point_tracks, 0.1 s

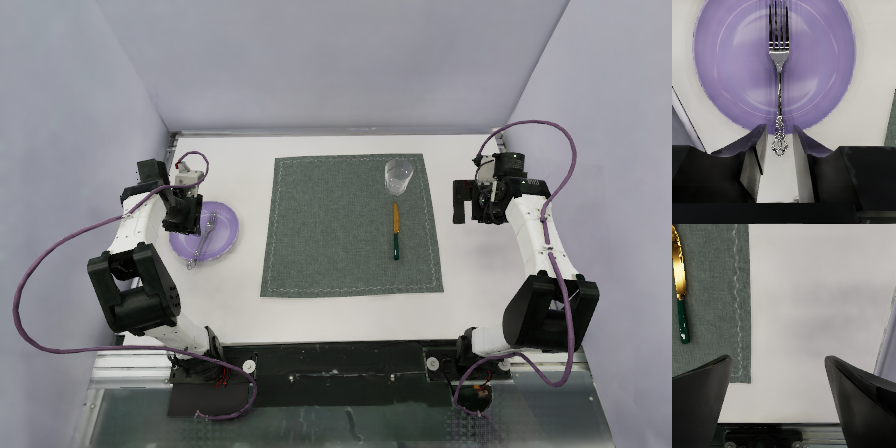R 352 -20 937, -2 3 100, 100 -3 2, 91. L -380 17 981, 6 14 99, 99 11 -7, 28. Camera 957, 0 -51 -86
0: (496.6, 213.5, 0.817)
1: (453.5, 216.7, 0.936)
2: (497.1, 215.4, 0.938)
10: (169.5, 224.0, 0.862)
11: (201.0, 231.4, 0.979)
12: (183.5, 229.4, 0.983)

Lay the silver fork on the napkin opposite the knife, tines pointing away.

0: (496.5, 213.5, 0.817)
1: (453.4, 216.6, 0.936)
2: (497.0, 215.3, 0.938)
10: (169.7, 224.2, 0.864)
11: (200.9, 231.4, 0.981)
12: (183.2, 229.4, 0.985)
